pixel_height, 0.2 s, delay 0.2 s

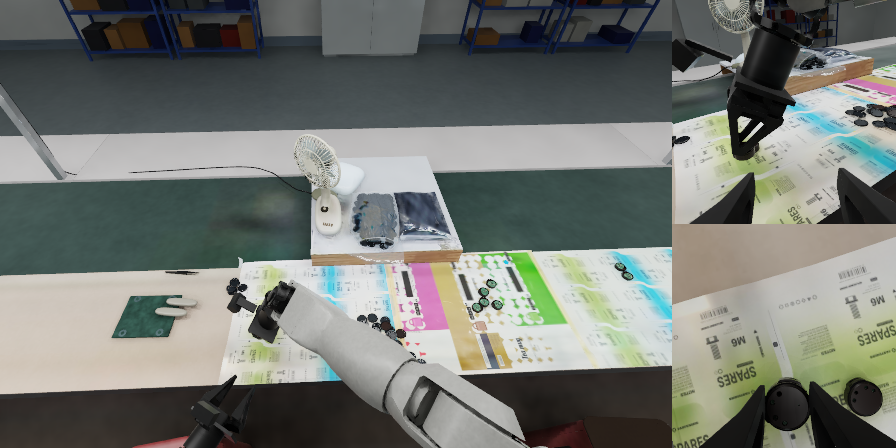R -207 836 409, -47 88 9, 25 4 97, 28. L -208 779 250, 47 3 88, 88 6 -47, 49. Base. Camera 900, 0 72 69, 100 0 0

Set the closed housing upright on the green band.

R262337028500500499493 L229398126496496497501 B500500500
